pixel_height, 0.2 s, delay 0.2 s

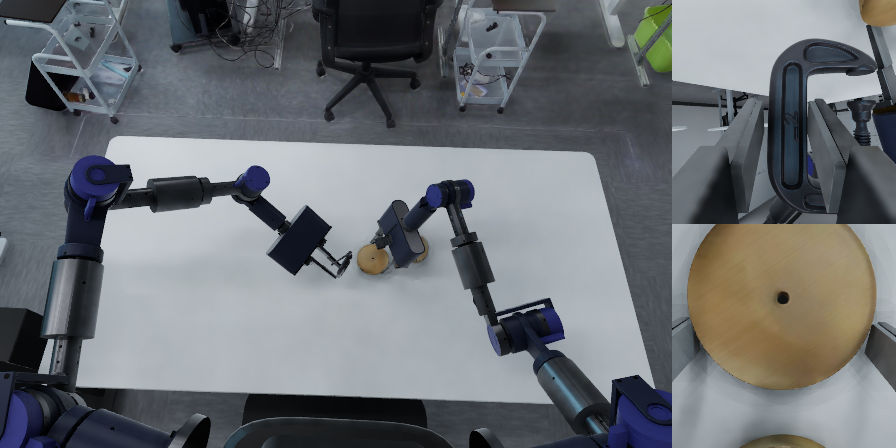R 145 1213 490, -33 94 -11, -30 1 96, 89. L 13 1122 413, 73 49 -46, 58 -11 80, 23. Camera 1236, 1 90 44, 100 -1 0

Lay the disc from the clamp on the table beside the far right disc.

R382255022500500500501 L335271113500500500477
